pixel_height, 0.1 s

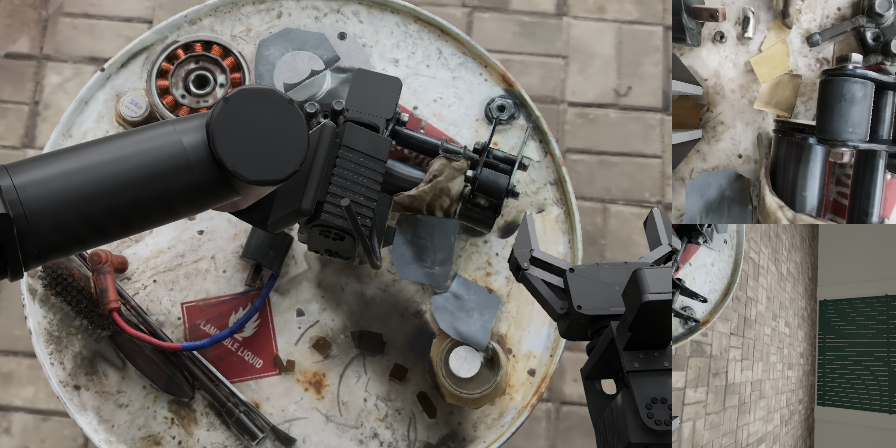R 225 774 233, -5 27 96, 100 2 5, 107. L 8 900 226, 0 100 -1, 97 0 -25, 26. Camera 933, 0 96 27, 100 0 0

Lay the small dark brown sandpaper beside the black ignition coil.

L341240035500506500487
